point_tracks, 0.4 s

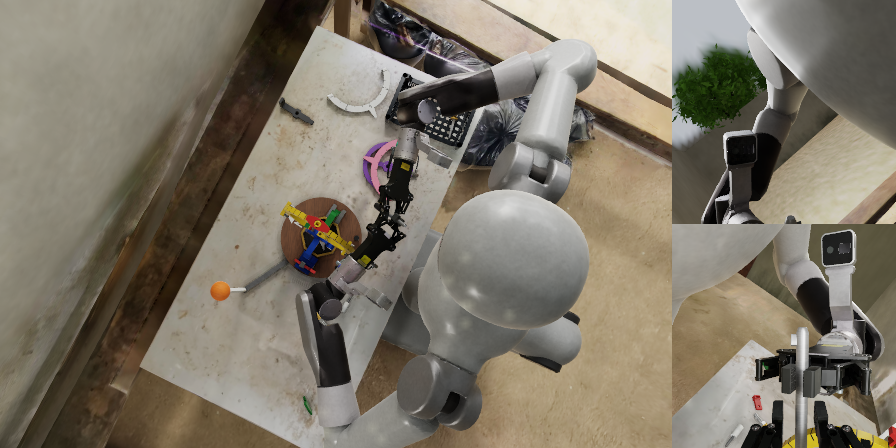R 132 -21 1104, -25 97 -5, -83 -24 -50, 24. L 143 -8 1076, 68 -74 -2, 63 56 54, 9. Camera 1434, 0 -13 -99
0: (403.0, 167.0, 1.110)
1: (398.1, 217.3, 1.115)
2: (383.9, 212.8, 1.093)
10: (362.4, 258.2, 1.079)
11: (400.4, 224.0, 1.084)
12: (393.6, 217.0, 1.068)

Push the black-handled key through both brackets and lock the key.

0: (405.2, 156.5, 1.112)
1: (400.2, 206.7, 1.117)
2: (386.0, 201.9, 1.095)
10: (362.3, 258.2, 1.079)
11: (399.4, 222.9, 1.081)
12: (394.6, 218.1, 1.071)
